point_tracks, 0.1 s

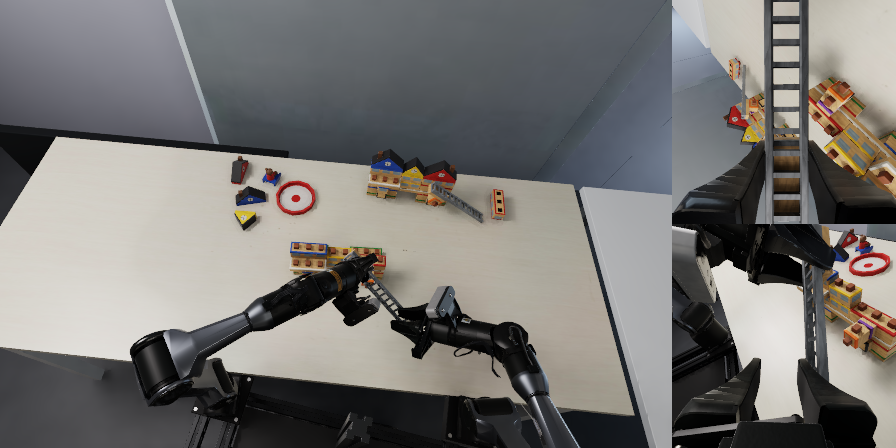R 140 206 851, -83 -9 54, 52 -47 72, 32. L 59 108 891, 53 -11 84, -68 54 49, 31. Camera 1056, 3 -51 -86
0: (456.2, 332.3, 0.786)
1: (395.8, 326.9, 0.832)
2: (405.4, 311.5, 0.870)
10: (334.1, 284.1, 0.790)
11: (354.3, 277.0, 0.904)
12: (370.4, 266.0, 0.878)

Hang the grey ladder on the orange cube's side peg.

0: (454.5, 340.6, 0.791)
1: (394.4, 332.4, 0.836)
2: (404.3, 317.1, 0.873)
10: (338.9, 277.5, 0.798)
11: (358.1, 275.1, 0.911)
12: (369.3, 263.7, 0.896)
